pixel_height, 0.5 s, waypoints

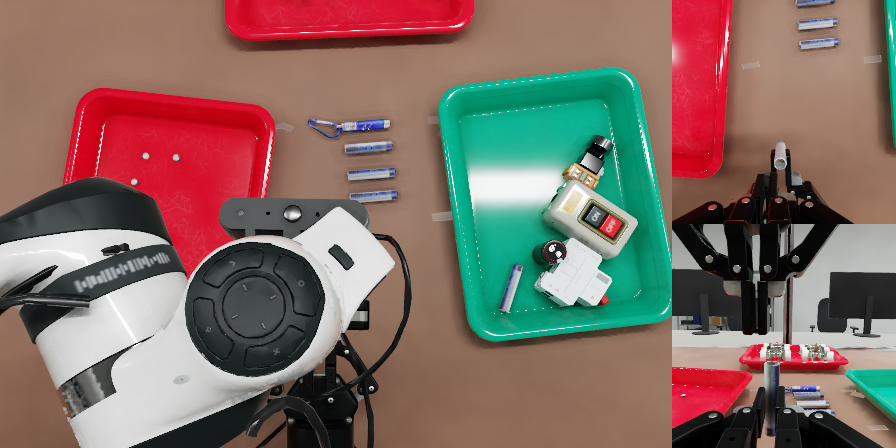R -33 757 -2, -1 1 100, 100 0 1, 12. L -45 688 1, 1 100 0, 100 -1 -1, 8. Camera 865, -2 99 14, 100 2 0

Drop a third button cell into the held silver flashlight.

R320318108500500500488 L317311159499498500492
